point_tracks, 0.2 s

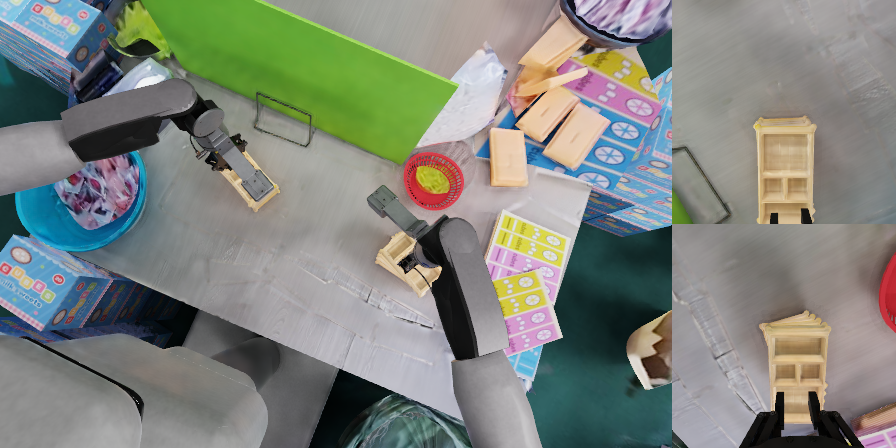R 159 68 943, -2 16 99, 78 -61 12, 22. L -219 -134 975, 2 17 98, -75 65 -10, 22. Camera 1071, 0 -17 -99
0: (425.1, 250.9, 0.824)
1: (405.1, 263.4, 0.940)
2: (420.6, 250.7, 0.945)
10: (217.9, 141.3, 0.857)
11: (225.8, 167.4, 0.973)
12: (240.9, 154.8, 0.977)

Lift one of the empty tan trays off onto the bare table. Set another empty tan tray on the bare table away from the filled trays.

0: (425.5, 249.7, 0.826)
1: (406.8, 262.8, 0.942)
2: (421.7, 250.3, 0.947)
10: (221.7, 142.7, 0.861)
11: (227.4, 168.0, 0.977)
12: (242.7, 156.4, 0.981)
